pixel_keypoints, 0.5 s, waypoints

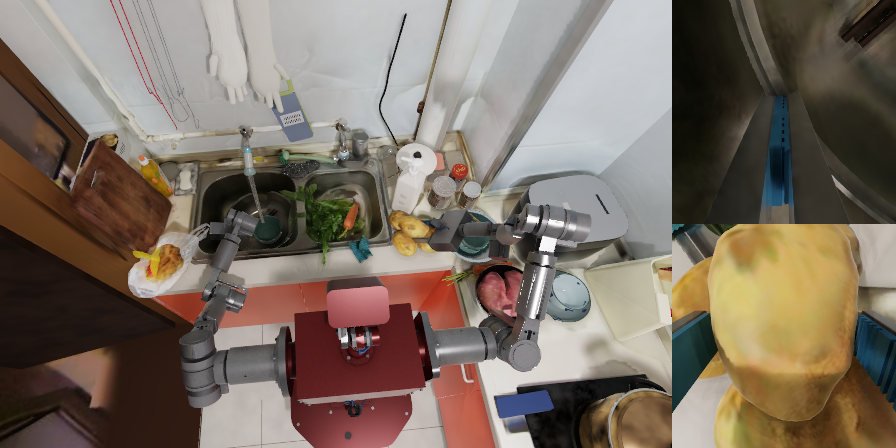R 307 27 1278, -57 5 82, 52 -75 40, 72. L -430 70 1462, -28 32 91, 96 5 27, 0. Camera 1408, -1 -47 -88

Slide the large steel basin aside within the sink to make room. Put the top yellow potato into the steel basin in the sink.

R613510500581523503590499497 L396507506400517508394516508
